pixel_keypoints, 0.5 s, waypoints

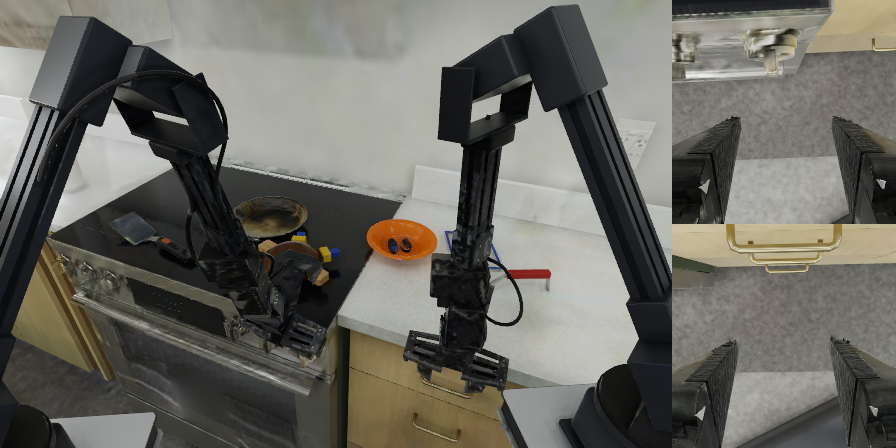R 186 262 663, 15 59 79, 92 21 -33, 54. L -73 225 718, 18 55 82, 90 23 -36, 54. Camera 596, 0 -84 -54

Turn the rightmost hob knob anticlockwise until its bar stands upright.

R617699500589723500634745500 L391594401438649415401630415
